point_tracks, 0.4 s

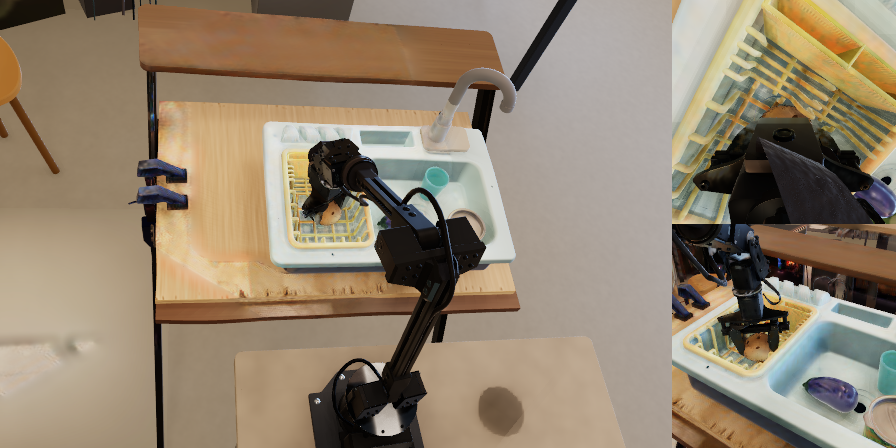R -15 -24 1016, -12 45 88, 77 -52 37, 40. Camera 881, 19 -50 -85
0: (335.2, 169.3, 0.910)
1: (311.6, 218.5, 1.005)
2: (340.8, 199.4, 1.027)

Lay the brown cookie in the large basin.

0: (337.8, 162.2, 0.890)
1: (316.1, 211.2, 0.988)
2: (340.1, 195.5, 1.005)
